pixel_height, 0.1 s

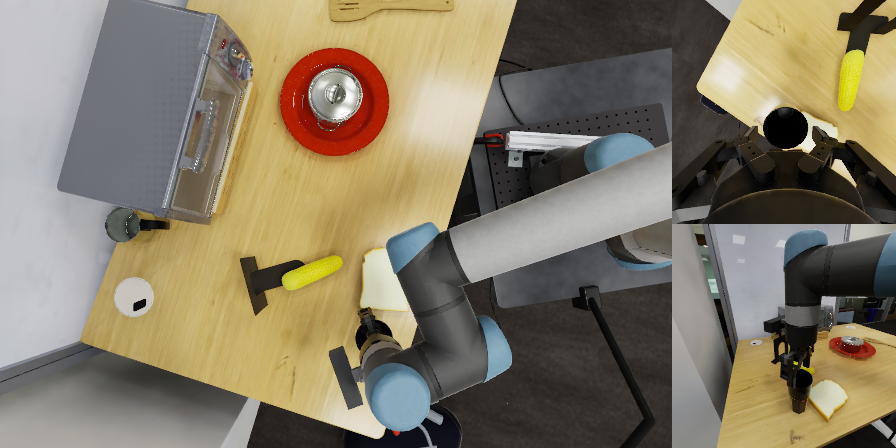R 77 778 -191, 0 100 0, -34 0 94, 85. Camera 921, 0 100 5, 100 0 0

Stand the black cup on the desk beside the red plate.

R374337116500500500501
